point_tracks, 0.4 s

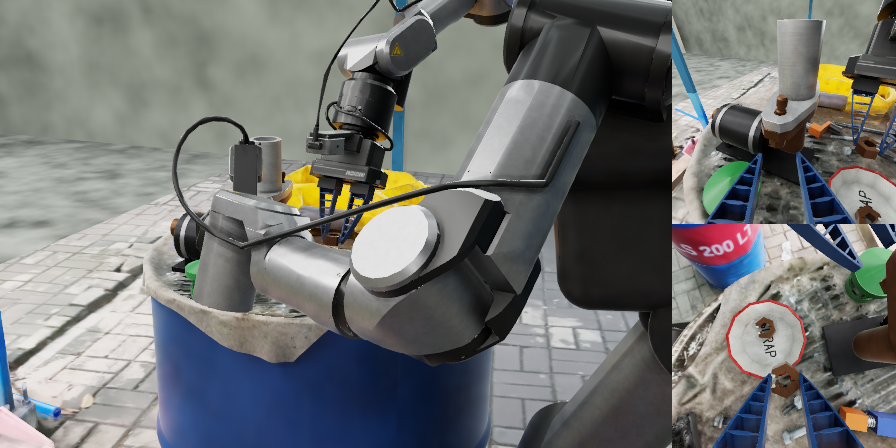R -1 14 1163, -23 97 -9, -86 -16 49, 26. L -122 6 1093, -6 -10 99, 100 -2 6, 33. Camera 430, 0 -96 -29
0: (353.8, 156.4, 1.174)
1: (348.4, 235.8, 1.152)
2: (322.1, 230.6, 1.175)
10: (244.9, 238.5, 0.973)
11: (268.1, 228.2, 1.094)
12: (230.4, 228.7, 1.091)

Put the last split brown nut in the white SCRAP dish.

0: (357.1, 195.2, 1.144)
1: (352.2, 277.7, 1.134)
2: (329.8, 272.2, 1.154)
10: (244.9, 238.3, 0.974)
11: (268.1, 227.9, 1.094)
12: (230.6, 228.4, 1.091)
